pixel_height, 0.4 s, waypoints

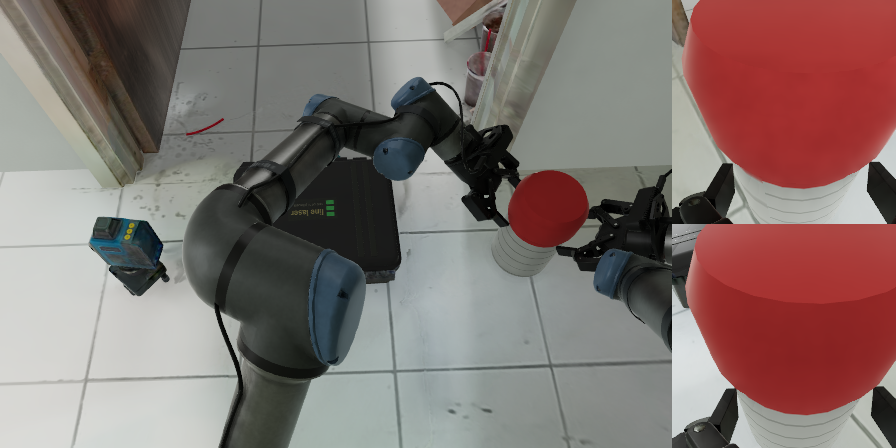R 414 887 471, -69 58 43, 52 0 85, 88. L 328 888 523, 70 57 -43, -53 0 -85, 87. Camera 1036, -2 87 49, 100 2 0

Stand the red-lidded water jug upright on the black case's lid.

R565229156500500500500 L518207156500500500501
